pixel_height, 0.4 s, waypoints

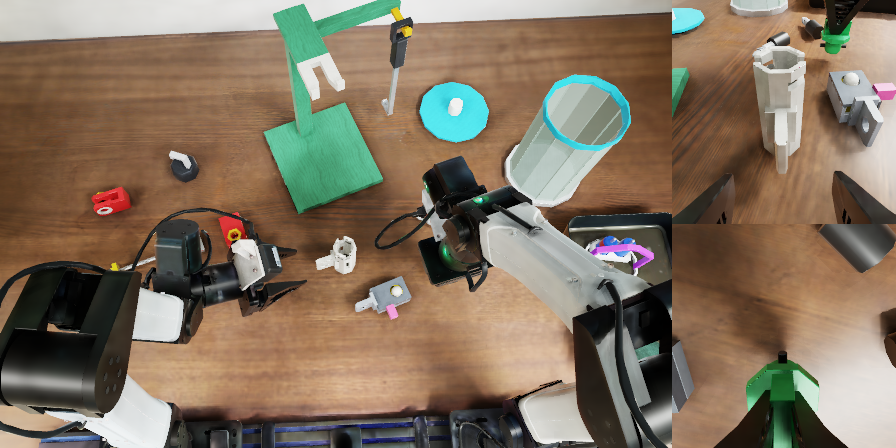R 163 837 253, -1 100 7, 95 -1 30, 10. L -75 825 248, 89 34 29, 31 0 -95, 49. Camera 890, -1 93 36, 100 1 0

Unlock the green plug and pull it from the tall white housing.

R449277040494500498490 L293269065499500500501
